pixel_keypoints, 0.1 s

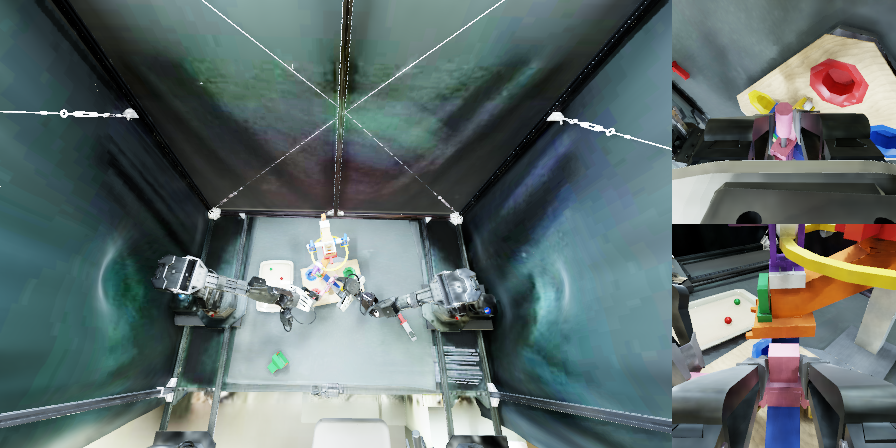R -14 229 1135, -77 -38 50, 59 -73 35, 19. L -71 287 1128, 63 22 75, -70 -27 66, 13. Camera 1240, 2 -44 -90

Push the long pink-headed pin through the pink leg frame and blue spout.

R521608500495588503499582497 L462604503482604499485607506
